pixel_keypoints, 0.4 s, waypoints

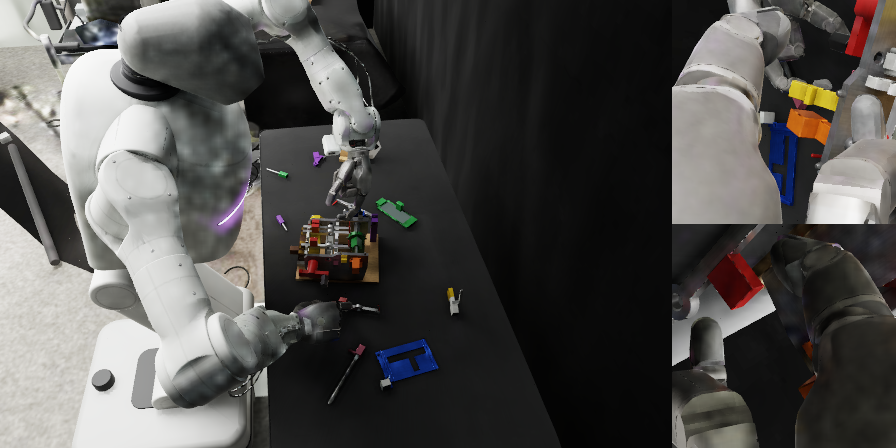R -9 206 1206, 22 7 97, -97 -13 22, 41, tips -50 -70 199, -46 -120 200, -24 -78 97, -5 -82 91, 16 -87 80. L -5 -41 1231, -67 72 -18, 43 57 70, 47, tips -50 67 199, -48 123 199, -25 77 99, -5 79 94, 14 83 85. Camera 1058, 0 -69 -73

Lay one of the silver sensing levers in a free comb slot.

R489638504514623503487617504t500500500i500500500 L530425500505488502491462498t500500500i500499500
